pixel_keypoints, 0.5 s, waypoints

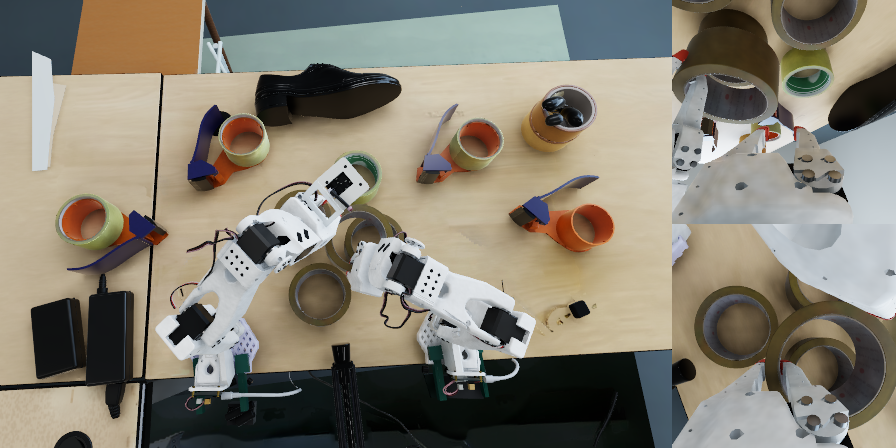R 27 58 583, -32 8 94, 28 -94 17, 9. L -12 -22 540, 45 -23 86, -63 -77 12, 21. Camera 696, 2 -26 -96

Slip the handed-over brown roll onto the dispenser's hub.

R544576495505584494508564491 L439525538477478534495516535
